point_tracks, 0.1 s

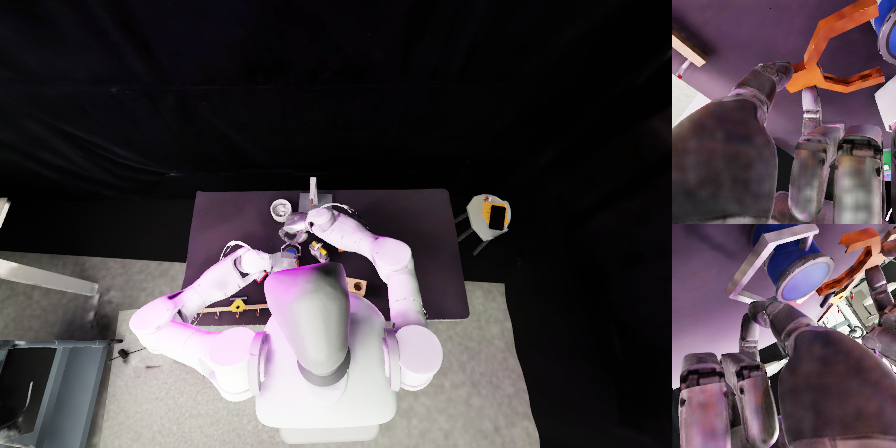R -201 74 1253, -33 64 69, 76 61 -20, 0, tips -34 -91 188, -33 -99 190, -24 -81 96, -2 -80 90, 17 -88 80. L -186 206 1206, 0 37 93, 95 -28 12, 16, tips -40 83 185, -40 115 191, -24 86 93, -4 87 86, 15 92 76. Camera 1267, 2 -36 -93
0: (294.6, 223.2, 1.170)
1: (286.0, 240.3, 1.255)
2: (289.5, 243.3, 1.251)
3: (-0.034, -0.091, 0.188)
4: (-0.033, -0.099, 0.190)
5: (-0.024, -0.081, 0.096)
6: (-0.002, -0.080, 0.090)
7: (0.017, -0.088, 0.080)
10: (284.9, 268.5, 1.094)
11: (293.9, 274.0, 1.208)
12: (285.0, 276.8, 1.203)
13: (-0.040, 0.083, 0.185)
14: (-0.040, 0.115, 0.191)
15: (-0.024, 0.086, 0.093)
16: (-0.004, 0.087, 0.086)
17: (0.015, 0.092, 0.076)

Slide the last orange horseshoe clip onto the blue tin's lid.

0: (294.8, 224.0, 1.173)
1: (286.2, 240.9, 1.258)
2: (289.7, 244.0, 1.254)
10: (284.9, 267.7, 1.095)
11: (291.9, 274.0, 1.208)
12: (287.1, 275.5, 1.205)
13: (-0.041, 0.082, 0.185)
